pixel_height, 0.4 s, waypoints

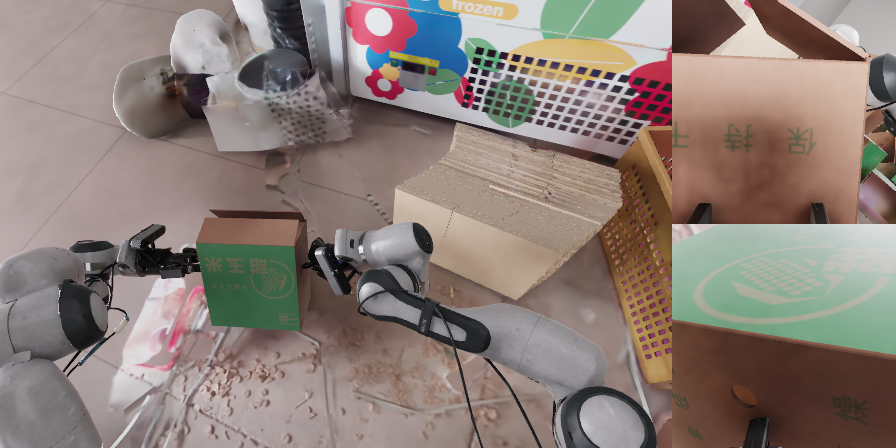R -167 898 389, -80 59 11, -37 -64 67, 0. L -446 891 404, 100 1 -7, -5 -63 -78, 55. Camera 1097, -9 87 49, 100 10 0

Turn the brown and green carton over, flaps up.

R303274193497495502500 L208272198545501495500
